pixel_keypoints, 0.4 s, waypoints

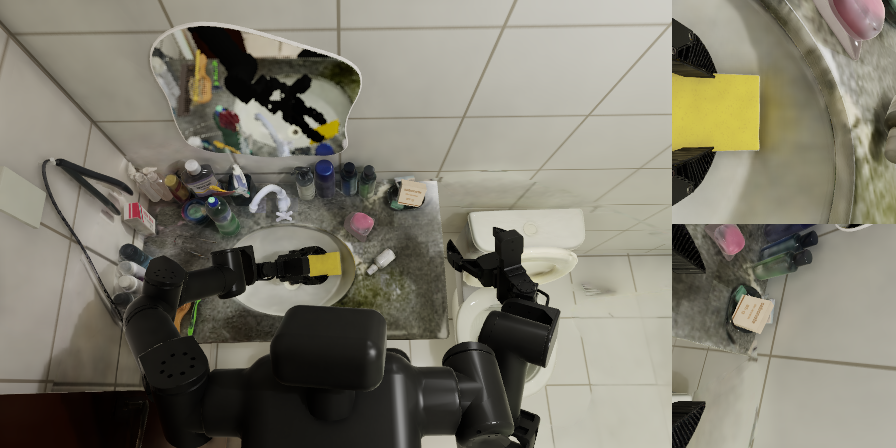R 325 26 1141, -21 -54 82, 96 -27 7, 105. L -39 125 1444, 72 0 70, 9 99 -9, 60. Camera 1318, -1 -33 -94

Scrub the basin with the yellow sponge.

L460563500492589487492558498
